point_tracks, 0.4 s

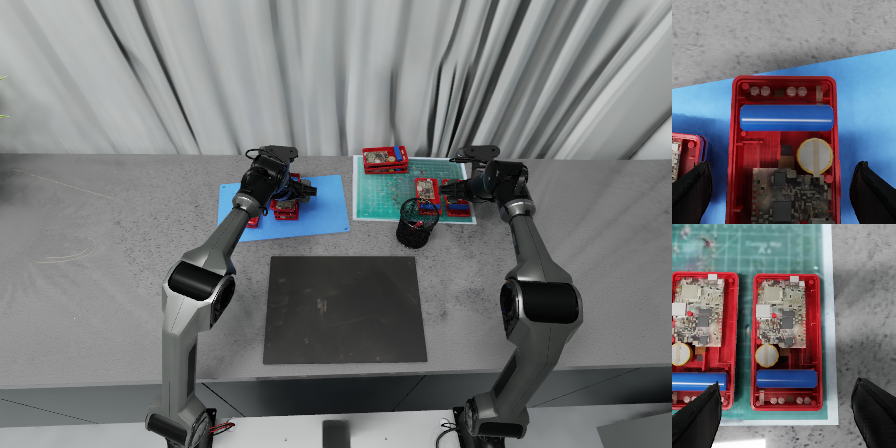R 319 -73 940, 1 5 100, 100 -1 -1, 71. L -129 -83 976, 1 1 100, 100 8 -1, 80. Camera 821, 2 -56 -83
0: (485.3, 186.6, 0.820)
1: (447.9, 194.1, 0.940)
2: (485.4, 193.6, 0.940)
10: (277.4, 186.0, 0.856)
11: (304.8, 192.7, 0.975)
12: (265.7, 189.7, 0.977)

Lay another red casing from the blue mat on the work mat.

0: (486.6, 205.0, 0.747)
1: (456.1, 207.5, 0.868)
2: (478.7, 204.5, 0.866)
10: (277.2, 186.0, 0.856)
11: (304.7, 192.7, 0.975)
12: (265.6, 189.7, 0.977)
